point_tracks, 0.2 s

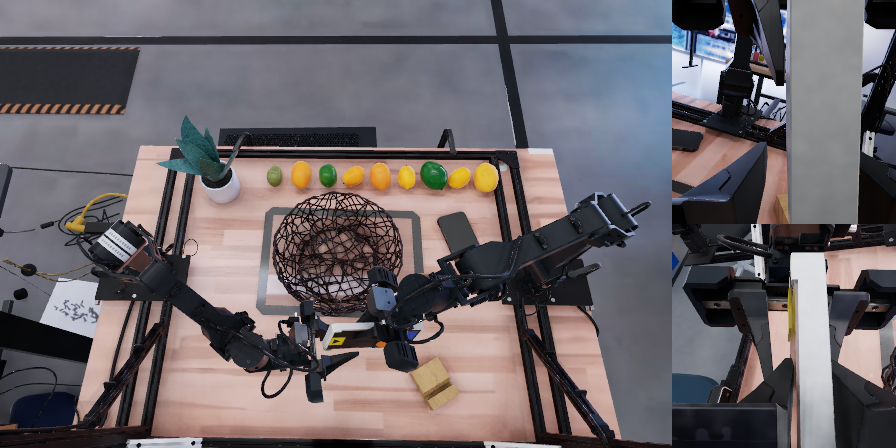R 42 193 740, -74 49 46, -13 -78 62, 13. L 28 225 775, 99 -11 6, 12 77 -63, 36. Camera 1038, 0 -41 -91
0: (415.2, 305.4, 0.685)
1: (360.9, 341.2, 0.730)
2: (357.8, 323.8, 0.750)
10: (286.8, 352.7, 0.768)
11: (353.2, 359.1, 0.758)
12: (348.9, 330.5, 0.793)

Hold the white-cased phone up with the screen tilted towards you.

0: (415.5, 305.6, 0.684)
1: (360.5, 337.9, 0.733)
2: (358.6, 327.4, 0.745)
10: (287.0, 352.3, 0.768)
11: (351.9, 349.3, 0.769)
12: (350.4, 339.1, 0.782)
